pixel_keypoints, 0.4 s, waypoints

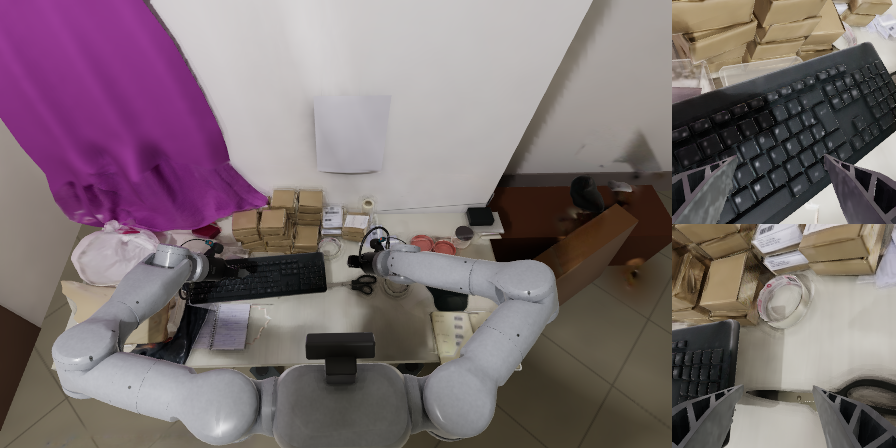R 59 124 1262, -47 9 88, 88 16 45, 44. L -294 151 1230, 49 18 85, 85 11 -52, 57. Camera 1246, 0 -56 -83

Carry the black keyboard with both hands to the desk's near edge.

R524561503492556495510562503 L341580495384574498364579498
